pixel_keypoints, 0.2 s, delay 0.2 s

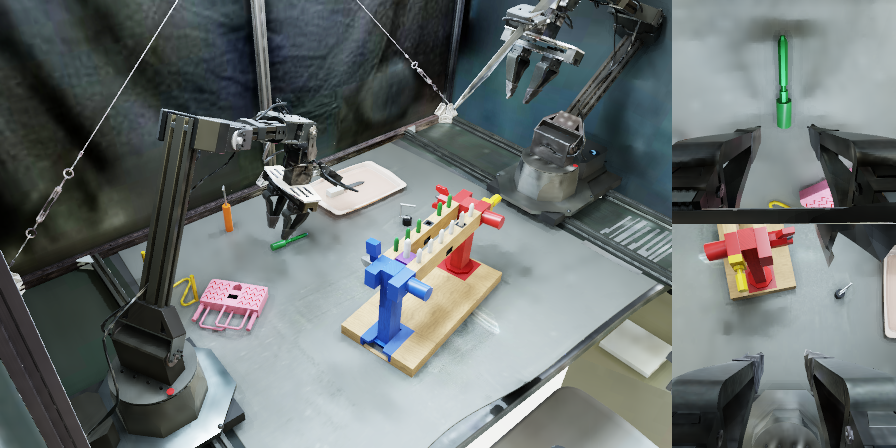R 341 -239 1060, -36 88 30, -62 -46 63, 28. L -117 11 1162, -21 86 46, 59 49 -64, 39. Camera 755, 0 -80 -60

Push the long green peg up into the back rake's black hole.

R708220498688321503669309499 L453435503451525503436504502
